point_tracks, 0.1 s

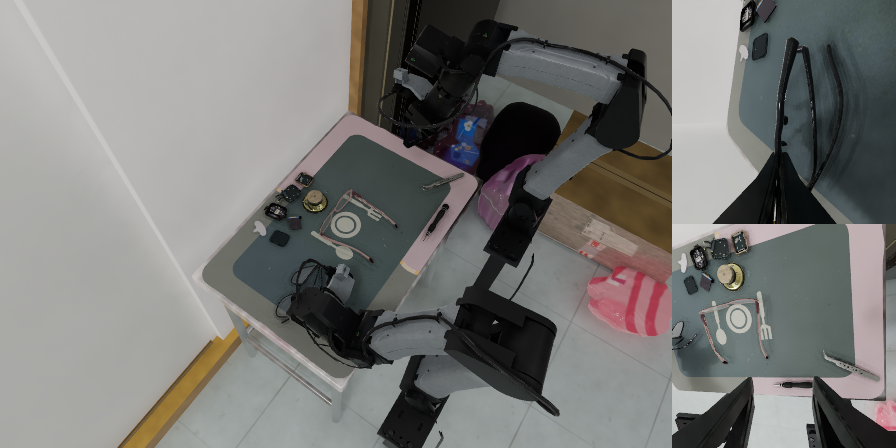R 162 -178 1019, -35 52 78, 65 -46 60, 46. L -77 149 993, -51 -22 83, 65 54 54, 5. Camera 970, 0 -52 -86
0: (446.0, 94.8, 0.925)
1: (406.0, 142.9, 0.999)
2: (424.0, 131.3, 1.039)
10: (327.2, 321.9, 0.894)
11: (301.8, 301.4, 1.000)
12: (293.2, 295.7, 0.987)

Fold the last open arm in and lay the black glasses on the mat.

0: (446.0, 94.7, 0.925)
1: (405.9, 142.9, 0.999)
2: (424.0, 131.2, 1.039)
10: (329.0, 323.6, 0.898)
11: (307.0, 306.1, 1.010)
12: (293.1, 297.0, 0.989)
